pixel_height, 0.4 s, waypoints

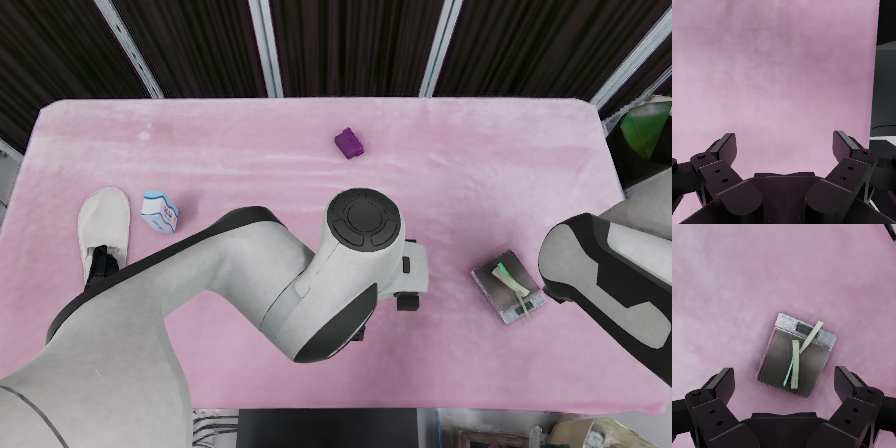R 391 703 198, 1 100 2, -64 2 -77, 85. L 31 685 148, 1 100 -1, -3 -1 -100, 85. Camera 861, 0 93 38, 100 0 0

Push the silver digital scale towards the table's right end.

R562279160497501500499 L355297173500499501501
